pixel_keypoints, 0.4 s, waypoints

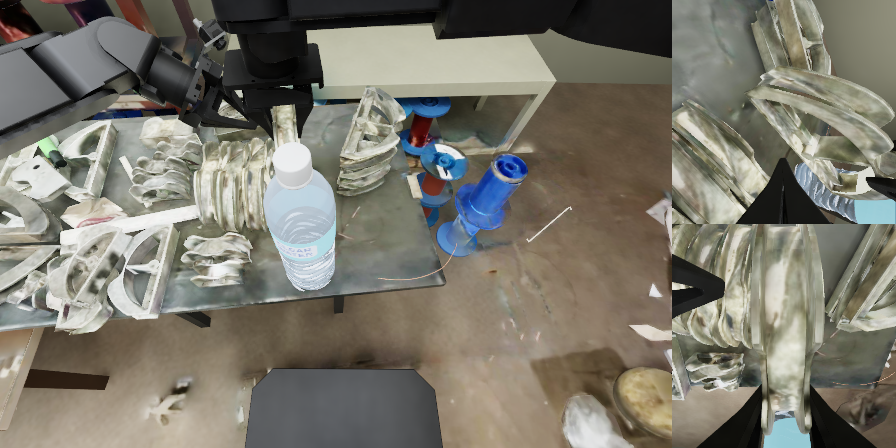R -66 -124 392, 1 51 86, 99 -12 6, 30. L -132 -157 460, 79 32 52, 53 4 -84, 0. Base. Camera 456, 0 -50 -87

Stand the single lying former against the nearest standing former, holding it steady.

R431206495443353500458351496 L333282517418346516414351515 B500500500
